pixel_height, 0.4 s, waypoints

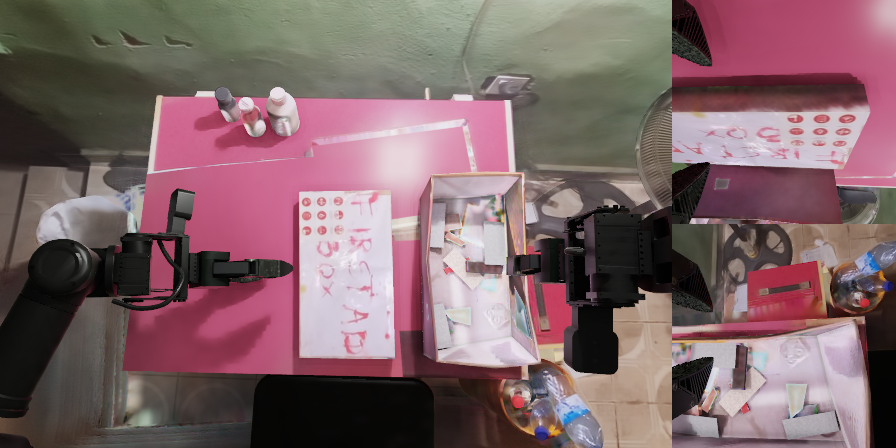R 304 717 89, 11 99 6, -99 10 6, 43. L -97 819 96, 83 56 4, 56 -83 -2, 85. Camera 873, -1 98 22, 100 1 0

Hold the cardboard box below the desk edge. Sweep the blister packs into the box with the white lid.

R548273180501500500501 L276272076500500500499
